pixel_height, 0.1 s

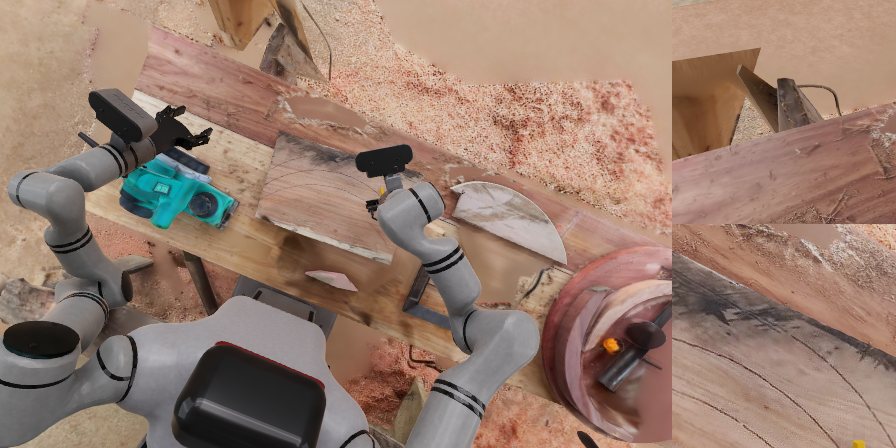R 111 851 -26, 0 100 0, 98 0 21, 7. L -294 796 139, 36 82 45, 77 1 -64, 64. Camera 920, 0 100 -9, 100 0 0

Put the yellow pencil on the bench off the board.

R396210072500501500495
